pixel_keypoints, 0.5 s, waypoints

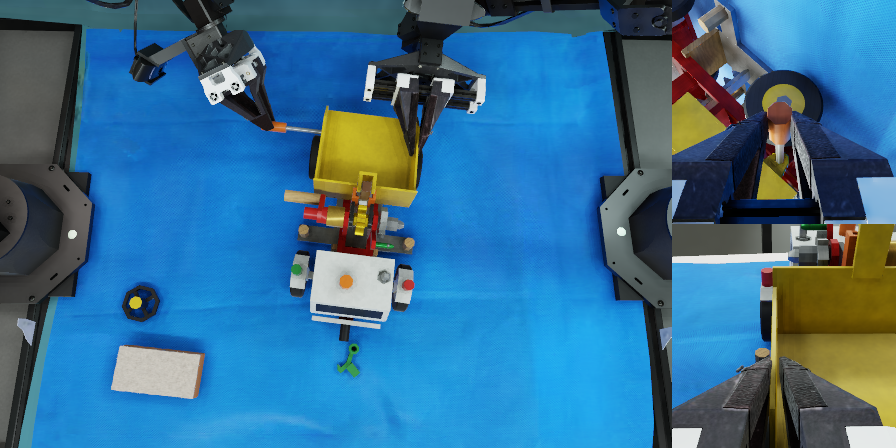R 104 -100 589, -12 98 -13, -99 -12 1, 3. L -100 -143 637, 41 78 46, 4 -52 85, 12. Camera 657, 1 -23 -97

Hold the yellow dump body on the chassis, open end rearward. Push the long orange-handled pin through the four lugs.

R588253500587385501573383501 L395224495441345489439352505
